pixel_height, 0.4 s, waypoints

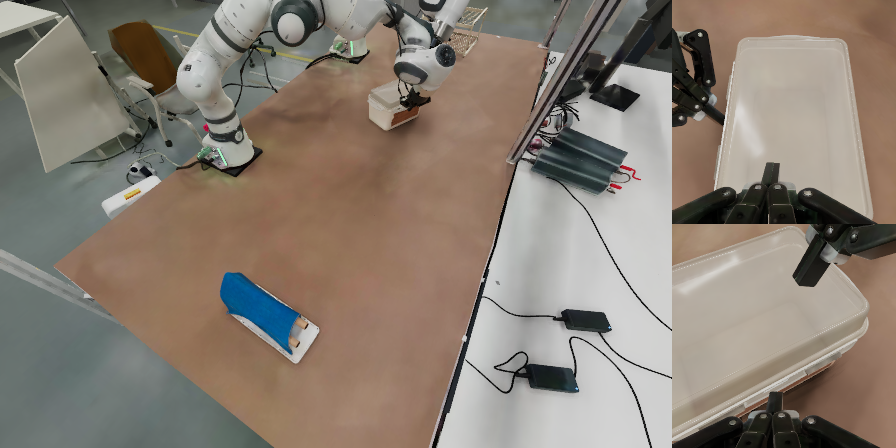R 294 678 1102, -6 82 57, 99 0 11, 1. L 313 626 1206, -44 85 -30, -57 -1 82, 0. Camera 773, -2 81 59, 100 3 0

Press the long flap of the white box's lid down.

R408106094500500500499 L412085136500500499500
